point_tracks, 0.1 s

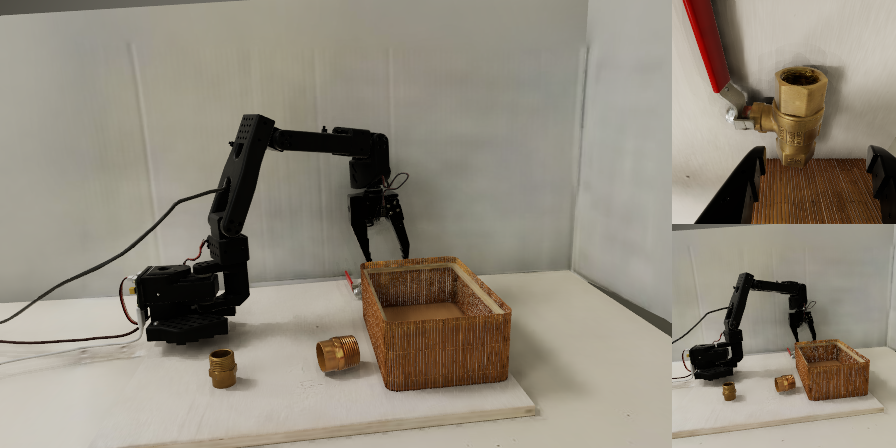R 64 44 772, 6 98 19, 99 -8 12, 41. Camera 272, -6 -97 -22
0: (379.0, 168.7, 0.750)
1: (360.9, 258.3, 0.768)
2: (404.8, 254.3, 0.775)

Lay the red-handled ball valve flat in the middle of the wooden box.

0: (381.3, 168.1, 0.739)
1: (363.5, 258.9, 0.758)
2: (407.1, 254.8, 0.765)
